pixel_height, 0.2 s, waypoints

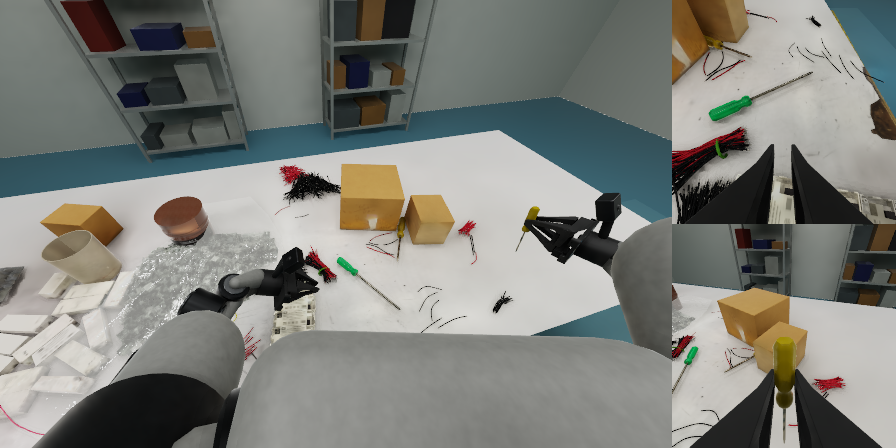R 456 390 378, -56 18 81, 82 1 57, 17. L -50 529 288, 85 49 18, 22 -2 -98, 15. Base. Camera 631, 1 73 69, 100 -1 0

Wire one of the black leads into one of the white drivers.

R532222241500500500483 L320285102501503501501 B500500499
